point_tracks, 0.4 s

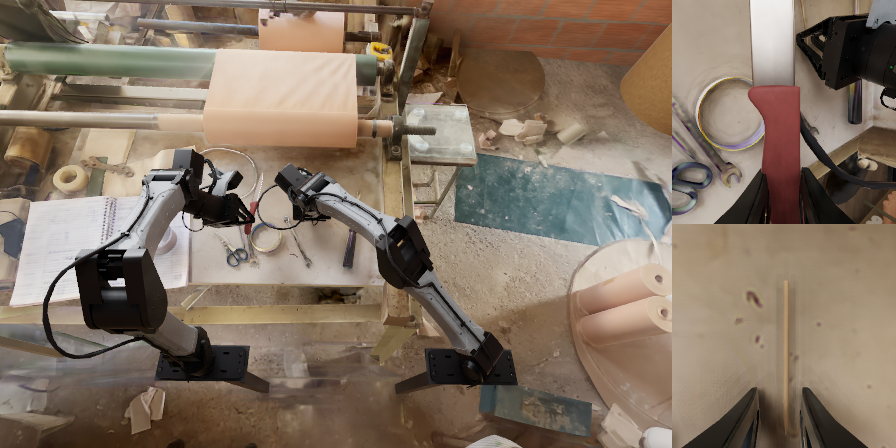R -67 -32 1045, -4 13 99, 100 -4 4, 26. L -220 -11 893, 57 25 78, 82 -13 -56, 20. Camera 927, 2 -46 -89
0: (311.4, 205.6, 0.926)
1: (304.7, 213.4, 1.044)
2: (320.8, 212.8, 1.046)
10: (205.4, 205.3, 0.799)
11: (252.6, 218.3, 0.881)
12: (241.5, 220.5, 0.904)

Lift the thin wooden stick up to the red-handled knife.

0: (311.6, 206.1, 0.927)
1: (307.0, 214.0, 1.045)
2: (319.2, 213.4, 1.047)
10: (205.4, 205.3, 0.799)
11: (249.7, 218.9, 0.887)
12: (244.2, 220.0, 0.898)
